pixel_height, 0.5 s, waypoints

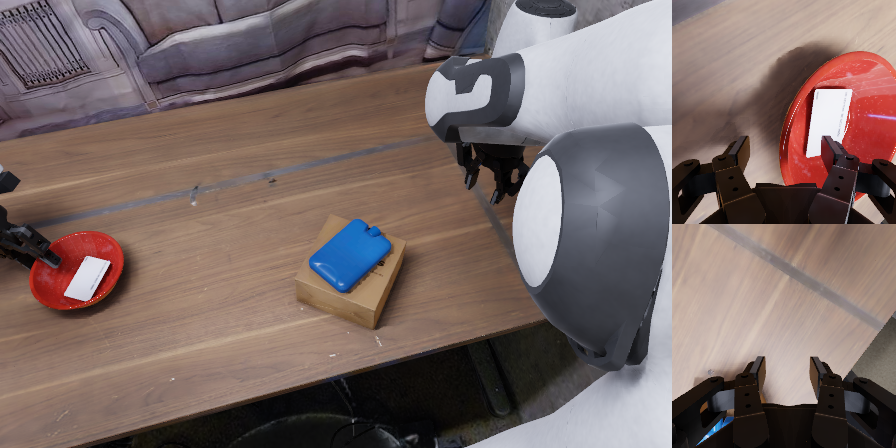R 247 685 565, 1 100 -1, 73 -1 -69, 40. L -544 841 517, 43 90 -10, 87 -44 -21, 63. Camera 889, 0 81 58, 100 0 0

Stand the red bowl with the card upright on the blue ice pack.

R485187205500500500501 L041260050500500500500
